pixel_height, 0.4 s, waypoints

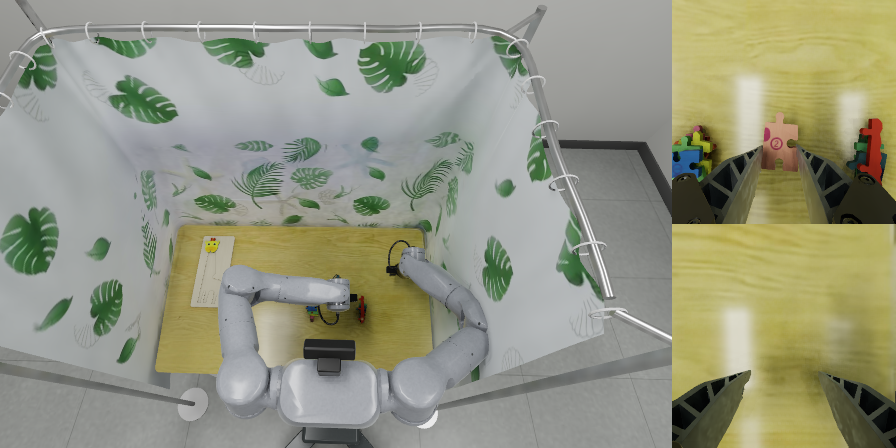R 269 1359 550, 1 97 22, 100 0 -4, 55. L 11 1346 432, -1 97 24, 100 1 2, 27. Camera 1407, 0 87 50, 100 0 0

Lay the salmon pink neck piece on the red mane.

R401274048500500500499 L352307062500502499493
